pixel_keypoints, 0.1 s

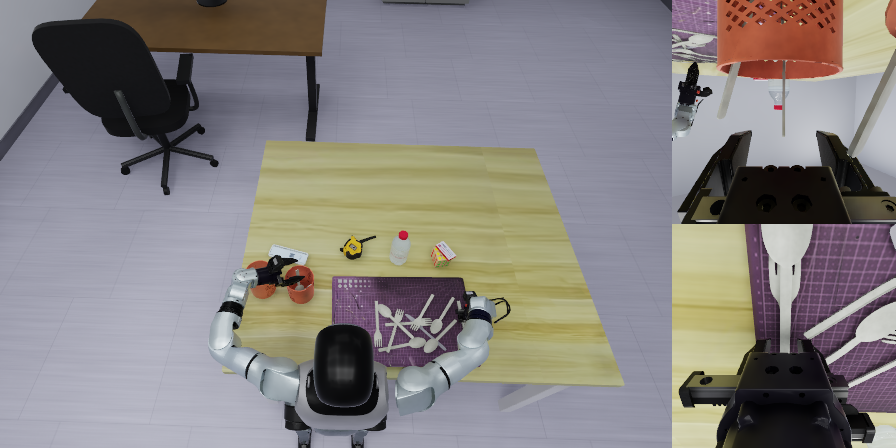R 410 302 1210, -1 35 93, -100 2 -2, 26. L -116 137 1149, 87 -12 48, -40 -75 53, 55. Camera 1184, 1 -57 -82

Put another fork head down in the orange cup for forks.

R641633500636641500619641500 L424579500457550502467585498
